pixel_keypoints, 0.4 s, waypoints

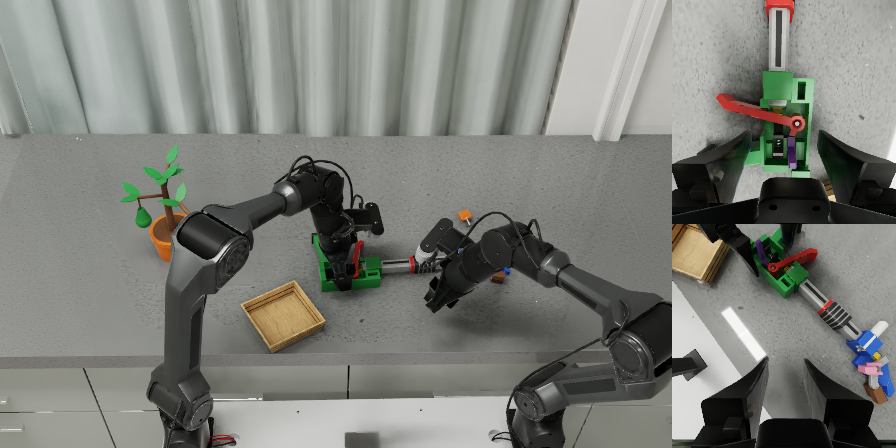R 180 115 1285, -36 42 84, 62 -56 55, 38. L 11 79 1389, 16 68 71, 11 70 -70, 77. Camera 1065, 0 -71 -70

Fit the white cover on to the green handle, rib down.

R639560500593615499613582501 L496503507510599504504539507
